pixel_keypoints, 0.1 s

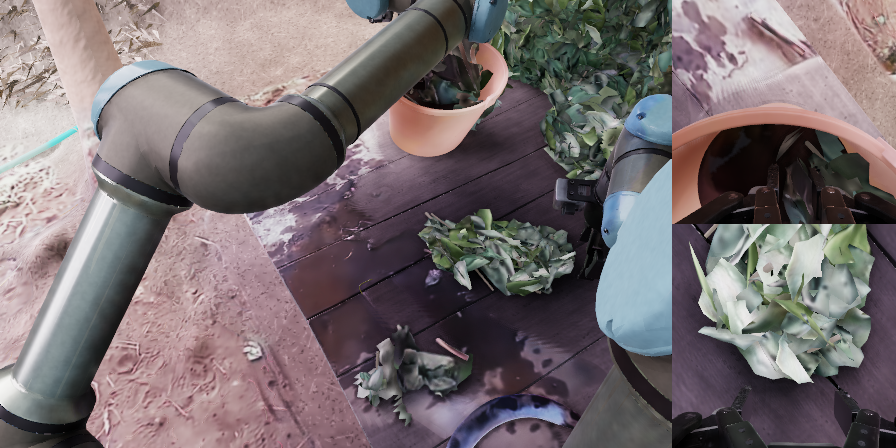R 415 55 895, 8 57 82, 25 -81 53, 69. L 161 -281 1036, 12 53 84, 19 -84 51, 27. Camera 833, -8 -56 -82

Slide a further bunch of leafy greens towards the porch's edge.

R760495522737592519738521521 L585184478585254479583277481
